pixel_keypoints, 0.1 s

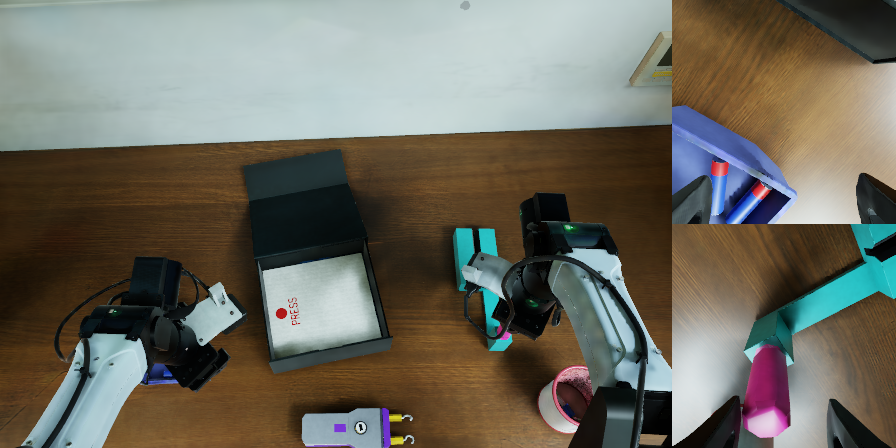R 276 143 854, 3 47 88, 53 -76 39, 41. L -201 196 856, 20 32 93, 68 64 -37, 67. Camera 941, -1 -47 -88

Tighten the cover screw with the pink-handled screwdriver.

R693603523665675515682625519 L334674500387717501356661499
